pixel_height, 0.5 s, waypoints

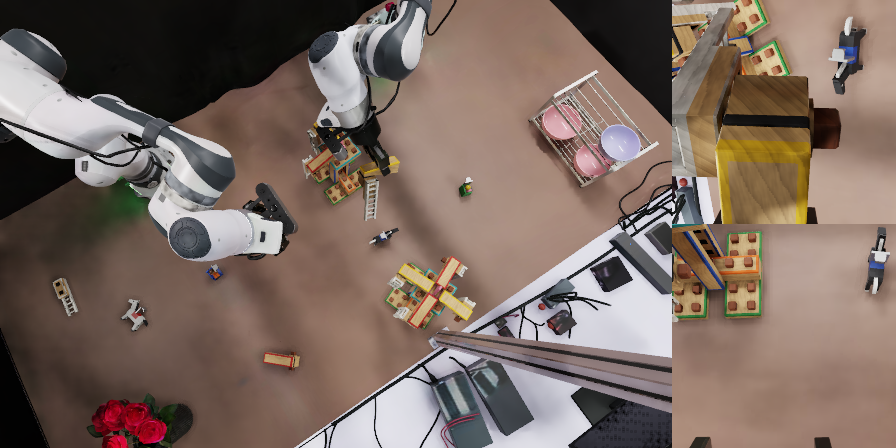R -144 926 209, 28 92 26, 57 6 -82, 49. L 114 928 364, 40 83 -38, -37 52 77, 32. Camera 1329, 0 97 23, 100 0 0

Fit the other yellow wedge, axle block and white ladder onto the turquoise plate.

R261228391494507506501 L373168378513449515468
